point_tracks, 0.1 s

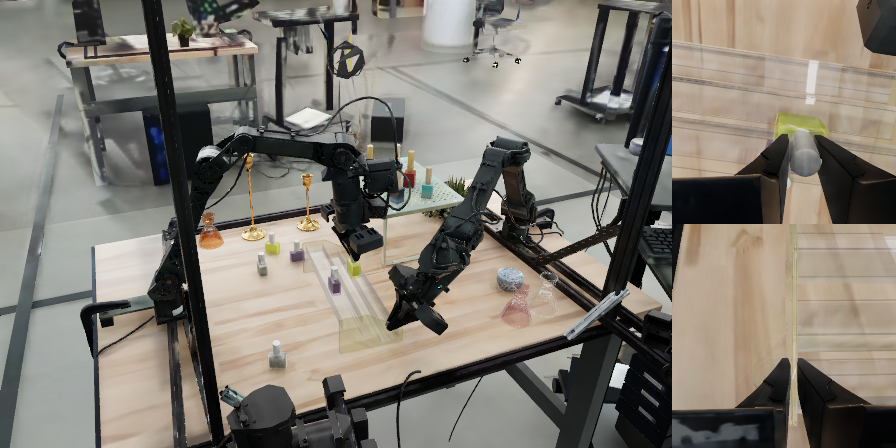R 115 205 1158, -67 73 17, -28 -46 84, 4. L 38 66 1207, 12 84 52, 43 43 -79, 15. Camera 789, 0 -88 -48
0: (432.6, 282.2, 1.138)
1: (394.2, 327.1, 1.148)
2: (389.9, 320.0, 1.168)
10: (347.6, 206.5, 1.145)
11: (357.3, 258.7, 1.193)
12: (349.9, 250.8, 1.222)

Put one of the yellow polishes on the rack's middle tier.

0: (432.5, 282.2, 1.138)
1: (393.8, 326.5, 1.150)
2: (390.3, 320.6, 1.167)
10: (346.5, 204.6, 1.155)
11: (354.5, 254.6, 1.210)
12: (350.3, 250.3, 1.226)
